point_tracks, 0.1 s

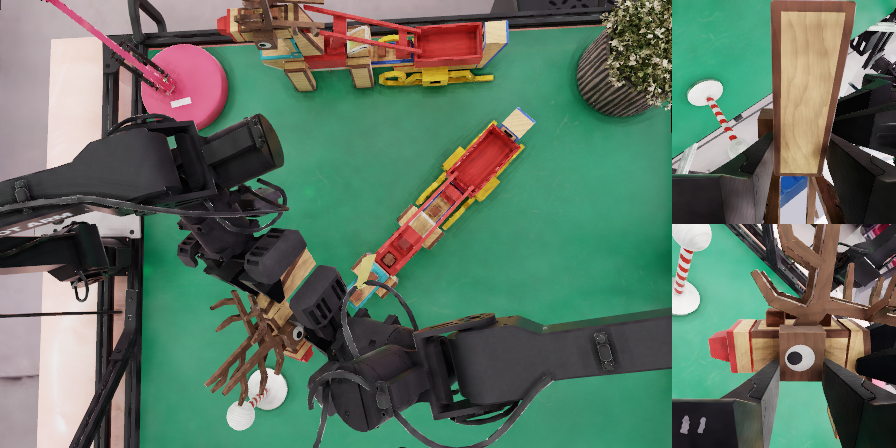R -39 123 617, -72 -5 69, -42 -76 -50, 25. L -83 84 615, 43 75 50, 71 5 -70, 31. Camera 822, -13 -5 -99
0: (381.9, 347.4, 0.534)
1: (312.5, 337.7, 0.628)
2: (295.6, 313.0, 0.606)
10: (211.9, 217.9, 0.555)
11: (280.4, 296.4, 0.597)
12: (254.1, 290.2, 0.632)

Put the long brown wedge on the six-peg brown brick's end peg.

0: (382.1, 348.0, 0.535)
1: (310.8, 335.3, 0.626)
2: (299.1, 318.6, 0.611)
10: (211.9, 218.3, 0.555)
11: (277.6, 295.8, 0.601)
12: (257.1, 291.1, 0.628)
